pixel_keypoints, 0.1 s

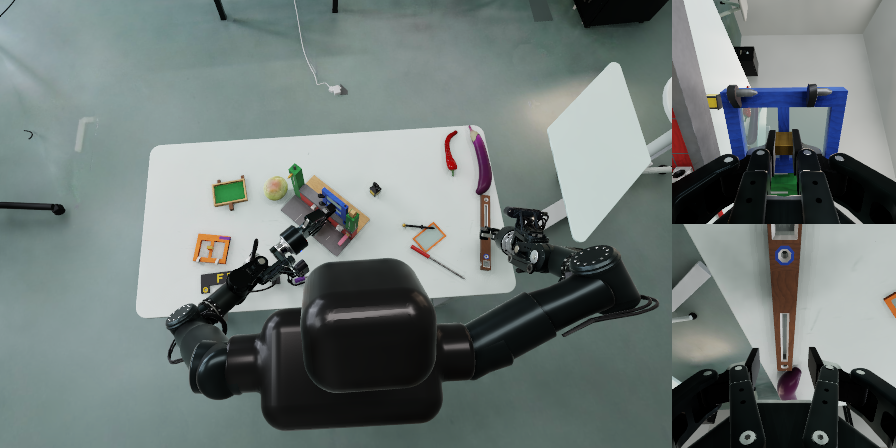R 481 19 1177, 7 -20 98, -99 -11 4, 50. L -15 -42 1122, 74 -63 21, 0 -31 -95, 17. Camera 1214, -1 -31 -95

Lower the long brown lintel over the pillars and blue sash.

R672523500670511500644508500 L464519502496478509496481495
